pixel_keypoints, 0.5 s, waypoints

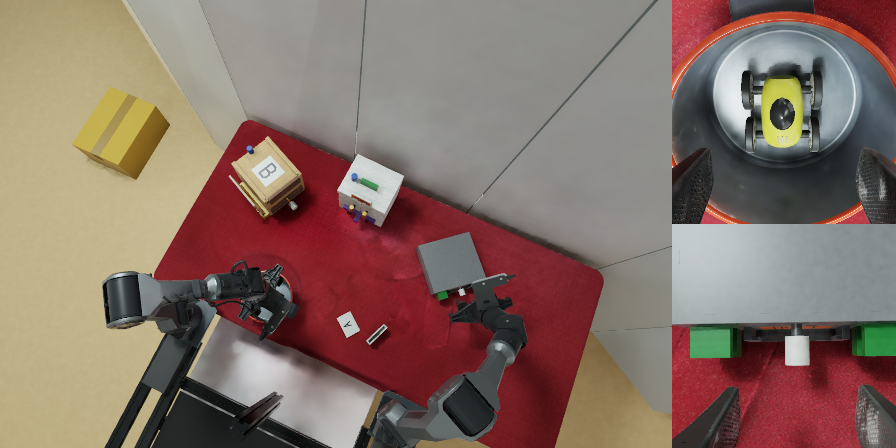R 365 209 1188, -10 -14 98, 97 -25 7, 55. L -190 194 1180, 1 27 96, -57 79 -22, 71. Camera 1290, -1 -27 -96

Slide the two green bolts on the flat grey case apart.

R645627539613612535640600535 L422598501419629500441584502
